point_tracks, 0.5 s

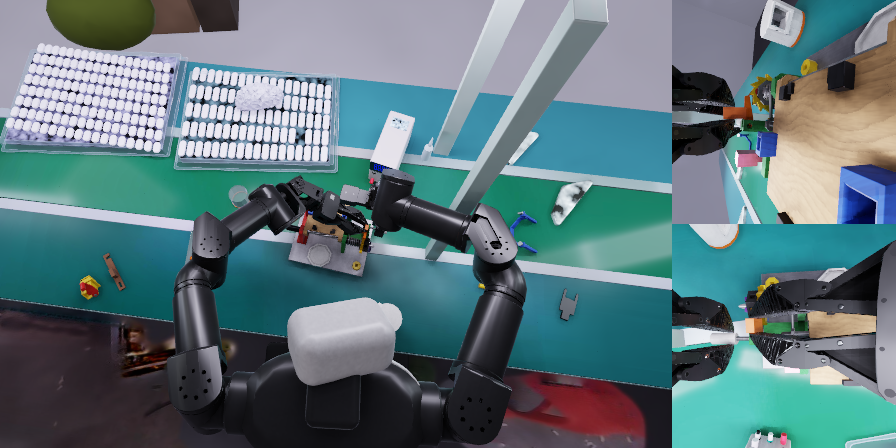R 133 14 1326, -1 33 94, 26 -91 32, 15. L 84 10 1306, 81 42 41, 24 -87 42, 15. Camera 1389, 0 -34 -94
0: (384.3, 215.0, 1.212)
1: (378.4, 234.0, 1.320)
2: (381.0, 223.5, 1.331)
10: (331.5, 210.1, 1.257)
11: (365.2, 222.2, 1.314)
12: (362.8, 232.5, 1.299)

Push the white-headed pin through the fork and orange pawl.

0: (382.2, 214.8, 1.215)
1: (376.6, 231.3, 1.325)
2: (378.1, 225.3, 1.331)
10: (331.5, 210.1, 1.257)
11: (364.7, 224.4, 1.310)
12: (363.3, 230.2, 1.302)
